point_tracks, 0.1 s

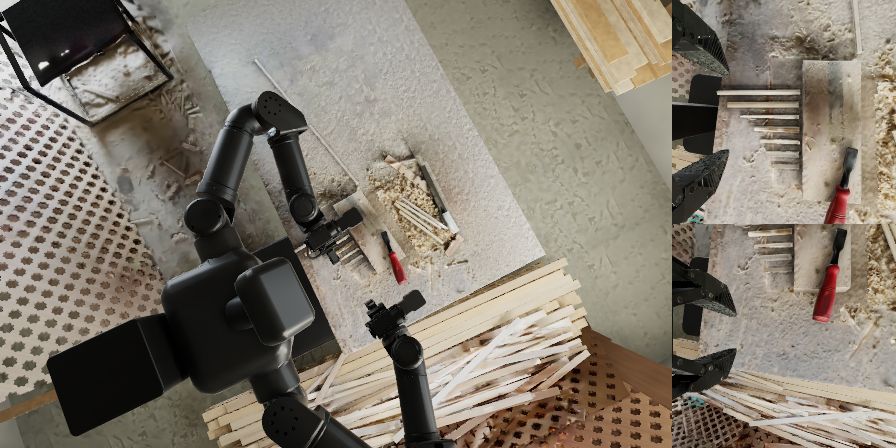R 130 292 1229, -1 14 99, 54 83 -12, 47. L -39 67 1268, 0 14 99, 55 83 -12, 95. Camera 1404, 0 -14 -99
0: (380.8, 318.4, 1.110)
1: (370.5, 305.8, 1.233)
2: (382.1, 323.7, 1.225)
10: (323.1, 240.5, 1.149)
11: (333.7, 258.5, 1.261)
12: (314.9, 229.8, 1.275)

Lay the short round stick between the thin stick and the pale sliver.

done
